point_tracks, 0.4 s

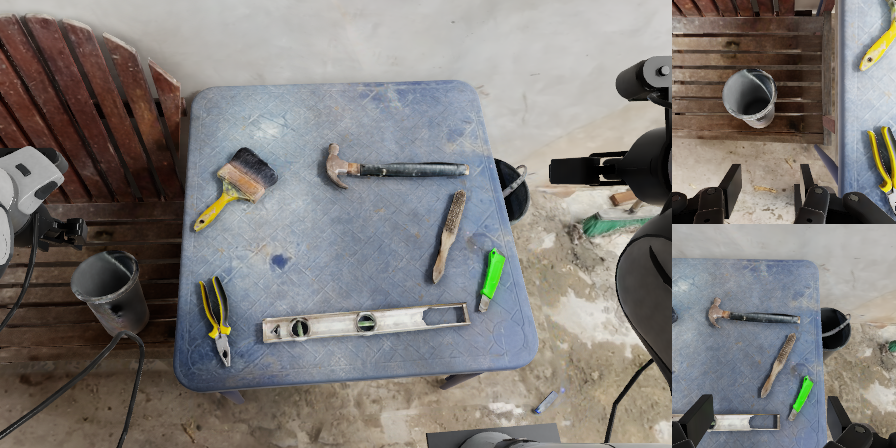R 305 -64 570, -7 -8 99, 100 -5 6, 88. L -457 32 786, -8 30 95, 100 -2 9, 50. Camera 1005, 5 -42 -91
0: (664.0, 166.9, 0.451)
1: (545.1, 172.8, 0.567)
2: (631.7, 168.6, 0.574)
10: (21.0, 221.7, 0.671)
11: (83.1, 242.9, 0.789)
12: (39.0, 244.1, 0.782)

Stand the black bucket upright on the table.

10: (45.3, 218.0, 0.746)
11: (97.8, 243.3, 0.860)
12: (57.7, 243.8, 0.854)
